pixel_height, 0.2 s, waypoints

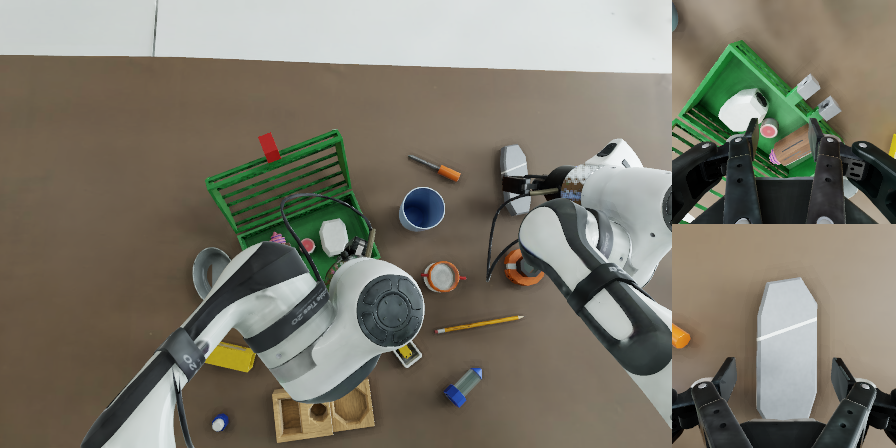R 391 825 218, -14 93 34, 99 12 6, 80. L 19 757 29, -13 98 14, -39 8 -92, 48. Camera 875, 2 99 15, 100 -2 0

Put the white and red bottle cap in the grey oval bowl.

R524181050500500500499 L324259105493487490501
